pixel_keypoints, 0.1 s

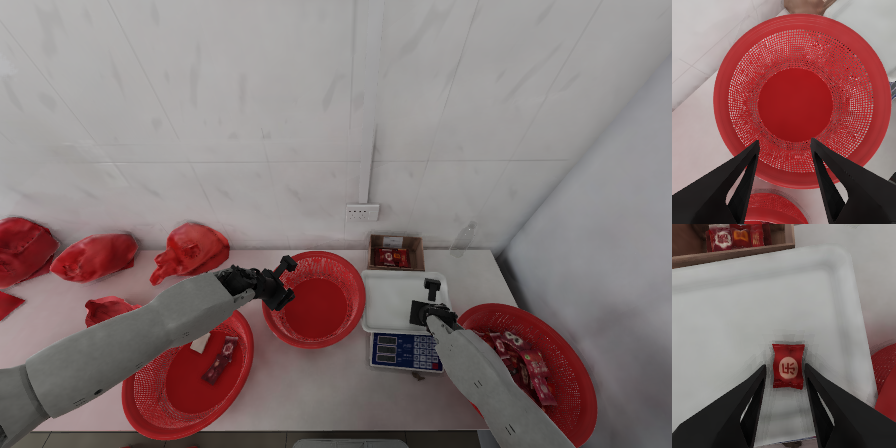R 278 283 823, 11 21 97, 98 16 -14, 46. L -155 206 780, 35 31 88, 71 53 -47, 61. Base. Camera 912, 0 -66 -75

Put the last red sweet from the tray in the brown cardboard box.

R595640504573628504597636502 L426595500459614497441587503
